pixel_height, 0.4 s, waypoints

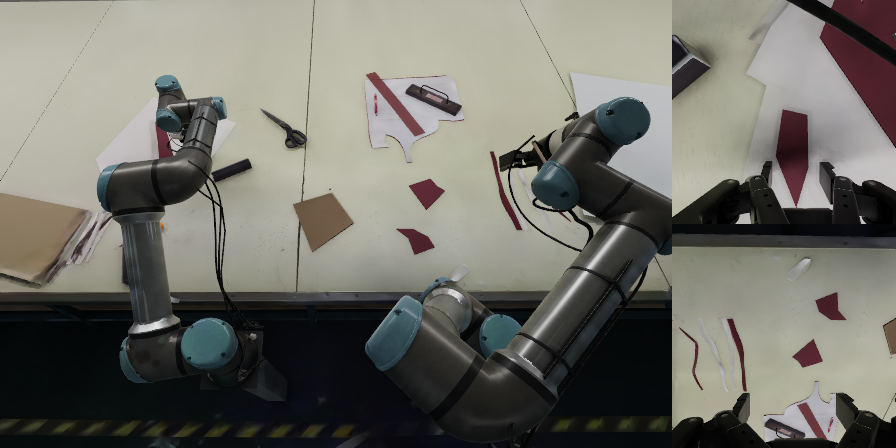R 445 672 568, -3 89 45, -100 -3 0, 88. L -571 1059 1007, 0 100 0, -98 0 19, 52. Camera 1083, -1 85 52, 100 1 0

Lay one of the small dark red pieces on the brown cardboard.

L199152021500500500499
